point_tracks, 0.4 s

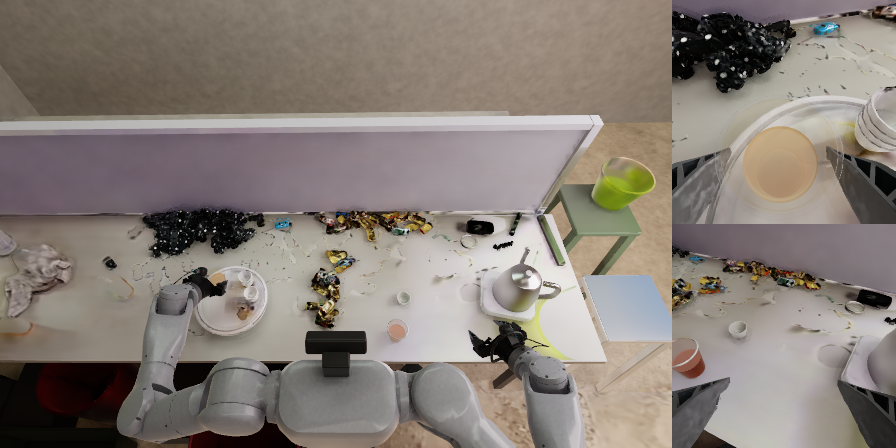R 427 300 1157, -26 -28 92, 94 -30 17, 82. L -415 197 1386, 20 -15 97, 96 21 -17, 73. Camera 1333, -2 -57 -82
0: (510.9, 351.4, 1.046)
1: (467.9, 333.6, 1.149)
2: (498.8, 321.5, 1.166)
10: (197.9, 291.7, 1.270)
11: (228.7, 283.9, 1.378)
12: (204.3, 277.7, 1.393)

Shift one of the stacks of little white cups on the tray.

10: (194.7, 293.2, 1.252)
11: (226.3, 285.3, 1.360)
12: (201.3, 278.8, 1.376)
